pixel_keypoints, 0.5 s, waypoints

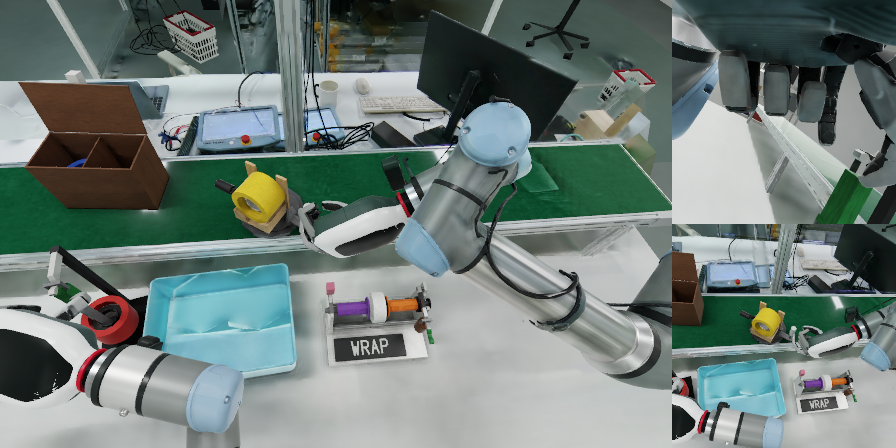R -41 -23 651, -56 -30 77, -79 48 -38, 39, tips 30 85 193, 32 139 196, 32 113 125, 3 132 142, -23 143 118. L -470 140 539, -40 -38 83, -91 28 -30, 41, tips -21 89 196, -24 144 201, -19 114 125, -3 124 104, 16 127 84. Camera 818, 6 -56 -83

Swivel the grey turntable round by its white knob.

R516507510492470511468493506t500500500i500500500m500500500 L192704500197636498244614501t500501500i500499500
